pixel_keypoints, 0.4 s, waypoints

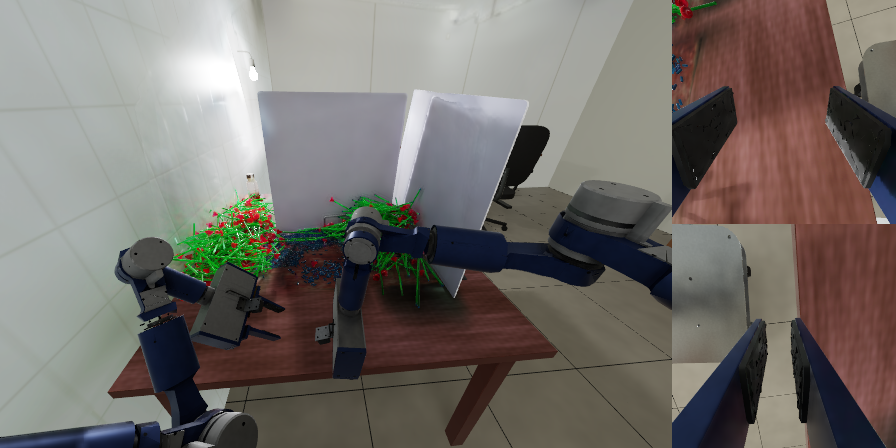R 7 292 491, -10 85 52, -1 -53 85, 15. L -147 240 556, 64 54 55, 0 71 -70, 60. Base. Camera 596, -1 -87 -49

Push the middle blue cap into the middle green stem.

R510651499503718494503688505 L397621499437675494443621504 B520503499
